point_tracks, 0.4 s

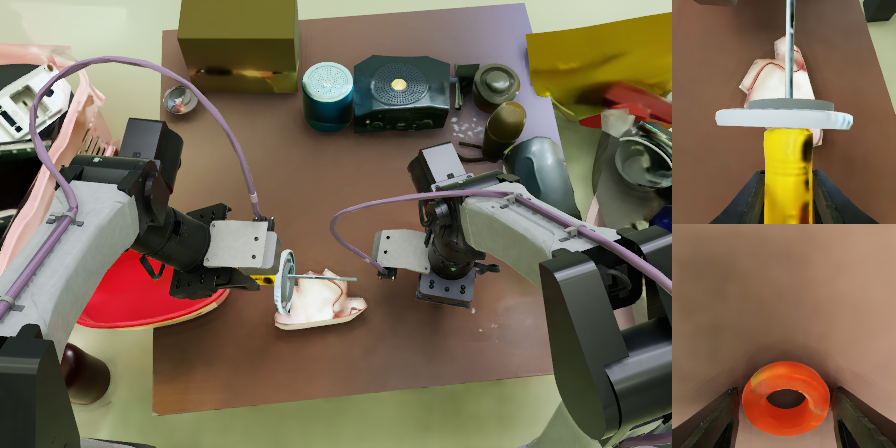R 143 79 883, 0 40 92, 18 -90 40, 48. L -102 61 774, 59 38 71, -8 91 -41, 22. Camera 852, 1 -40 -92
0: (454.8, 249.3, 0.773)
1: (437.4, 305.1, 0.870)
2: (443.1, 258.7, 0.897)
10: (173.6, 238.3, 0.689)
11: (248.2, 291.3, 0.766)
12: (253.1, 258.1, 0.783)

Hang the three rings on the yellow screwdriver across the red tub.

0: (455.3, 249.0, 0.772)
1: (439.7, 288.9, 0.877)
2: (441.4, 275.2, 0.885)
10: (173.6, 238.4, 0.689)
11: (249.6, 282.5, 0.770)
12: (251.9, 266.8, 0.778)
